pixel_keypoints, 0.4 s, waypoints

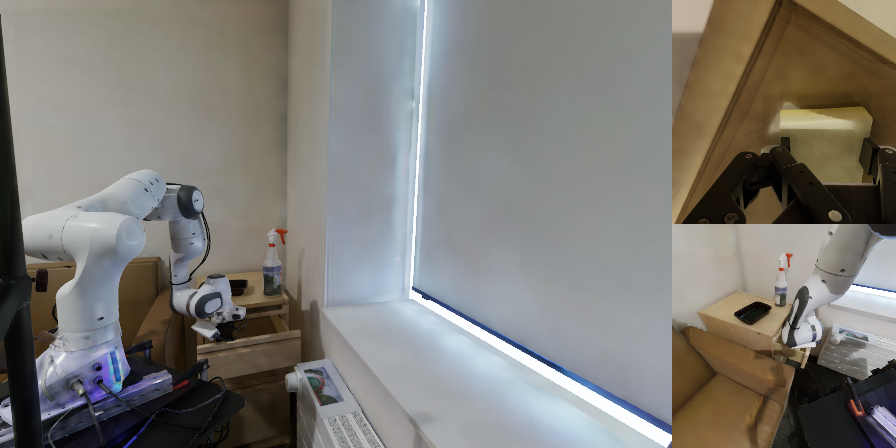R -428 532 1340, 7 97 22, -76 -9 65, 58. Camera 531, 2 -99 -12

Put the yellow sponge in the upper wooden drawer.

R390657501397700511392695492
